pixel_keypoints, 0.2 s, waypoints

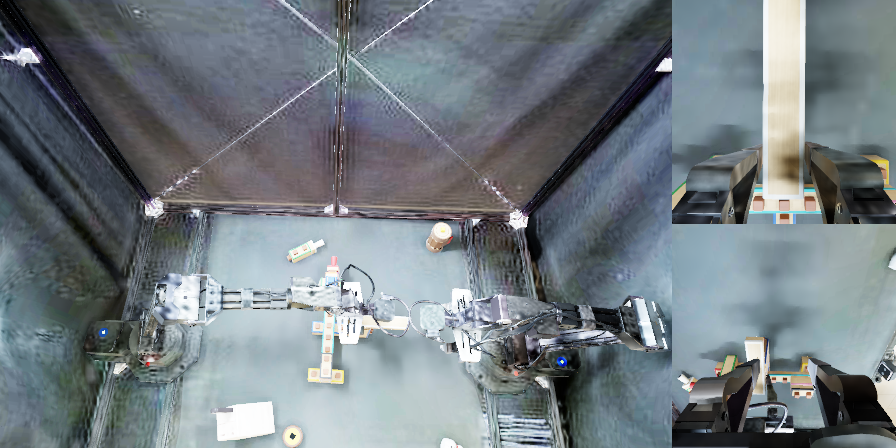R 248 249 978, -31 42 85, -2 89 -45, 47. L 60 258 1133, 31 43 85, -6 90 -44, 31. Camera 1246, 2 -44 -90

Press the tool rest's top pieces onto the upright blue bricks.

R639646500607639502610689499 L509628497523652502524641490
